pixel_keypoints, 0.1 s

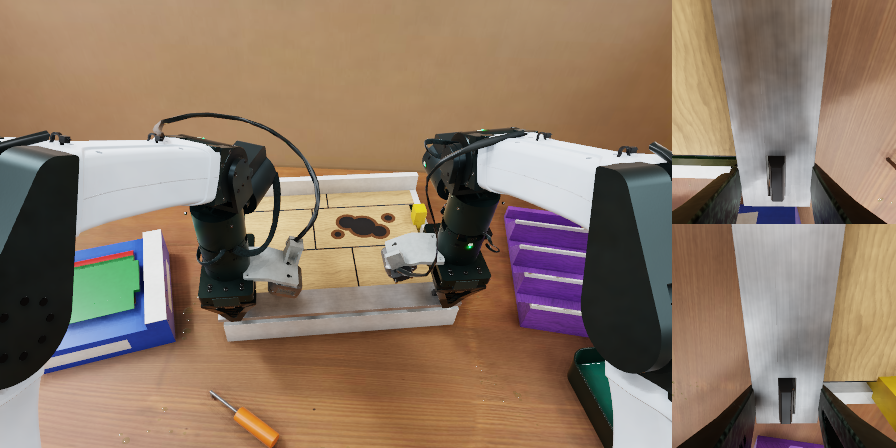R 159 97 668, -3 71 71, -10 -71 70, 42. L -141 111 638, -4 70 72, 10 72 -69, 42. Camera 590, 3 -72 -69

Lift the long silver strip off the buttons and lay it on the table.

R626511496611614504602573492 L389532499400637508402592495
